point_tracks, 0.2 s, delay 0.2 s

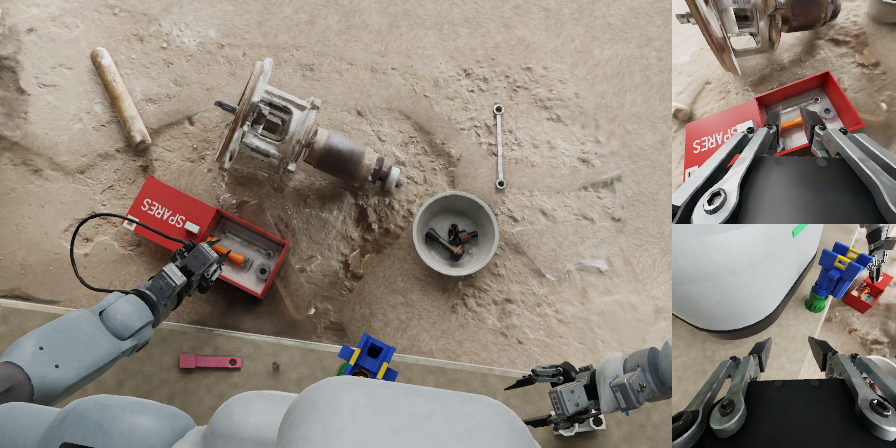R 292 292 1248, -69 33 64, -33 -93 13, 55. L -216 45 1469, 42 -39 82, 70 71 -2, 26. Camera 1551, 0 -21 -98
0: (582.8, 390.5, 1.171)
1: (524.8, 427.3, 1.243)
2: (508.0, 382.6, 1.253)
10: (186.2, 275.8, 1.371)
11: (231.1, 256.3, 1.469)
12: (214.2, 239.1, 1.470)

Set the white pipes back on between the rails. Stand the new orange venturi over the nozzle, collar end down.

0: (649.0, 412.6, 1.177)
1: (588.4, 441.3, 1.261)
2: (577.6, 394.3, 1.276)
10: (188.9, 263.0, 1.361)
11: (228.2, 259.0, 1.471)
12: (220.6, 236.3, 1.467)
